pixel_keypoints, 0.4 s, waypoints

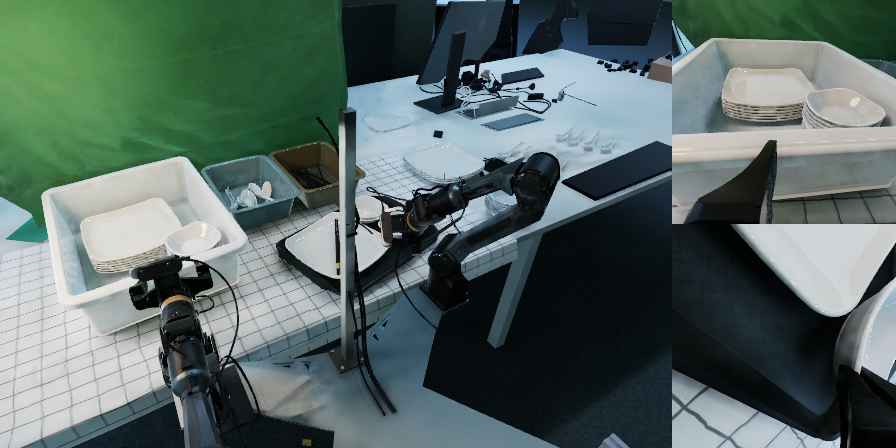R 196 30 1200, -4 28 96, -7 -96 28, 3. L -344 103 902, -40 -38 84, 91 -27 31, 100. Camera 772, 0 -81 -59

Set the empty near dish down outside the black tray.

R583493451573523453573515453 L341620500
